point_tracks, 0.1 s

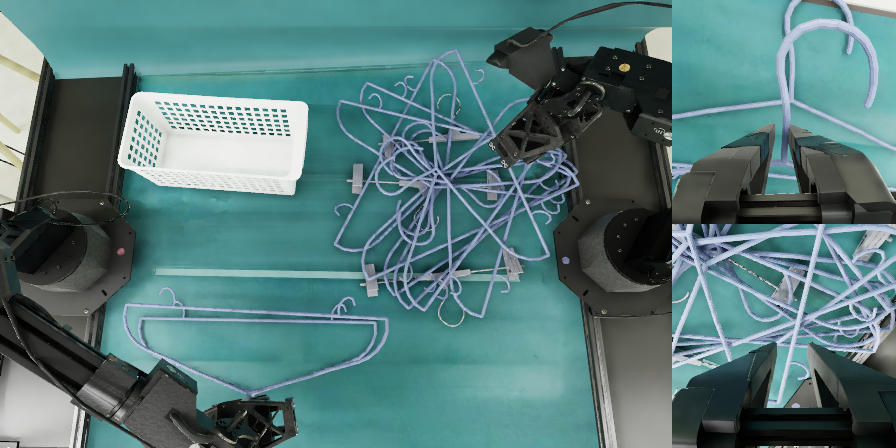R 290 -115 682, 2 22 98, 87 -48 9, 17. L -127 282 653, 0 25 97, -98 17 -4, 4. Camera 799, -1 -26 -97
0: (561.9, 113.2, 0.565)
1: (514.6, 155.0, 0.681)
2: (534.4, 143.9, 0.684)
10: (230.2, 433.1, 0.536)
11: (241.0, 417.6, 0.652)
12: (257.5, 414.5, 0.653)

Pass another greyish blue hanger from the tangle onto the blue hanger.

0: (558.8, 110.0, 0.586)
1: (513.7, 150.7, 0.701)
2: (534.1, 141.1, 0.704)
10: (231.2, 435.3, 0.557)
11: (242.9, 419.9, 0.673)
12: (256.0, 417.0, 0.674)
